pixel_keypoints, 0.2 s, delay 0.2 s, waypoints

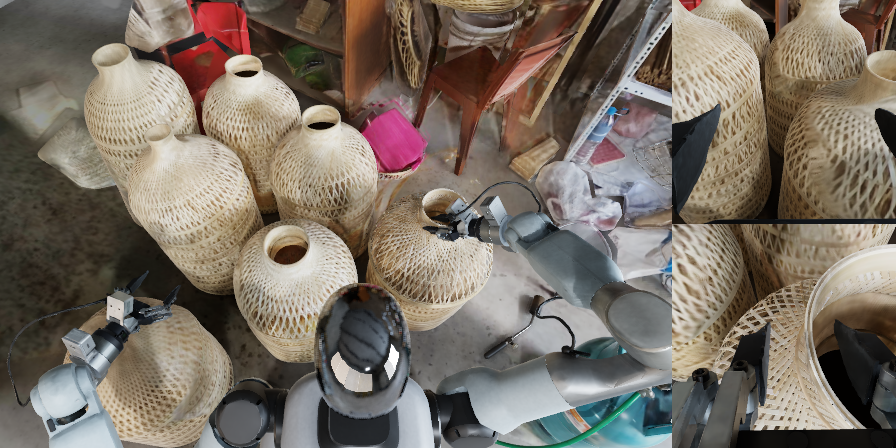R 269 -3 1146, -58 -8 81, 65 -65 40, 41. L -419 133 970, 35 -63 69, 93 30 -20, 92. Camera 1614, -1 -53 -85

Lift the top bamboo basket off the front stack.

R626504506584511504598487507
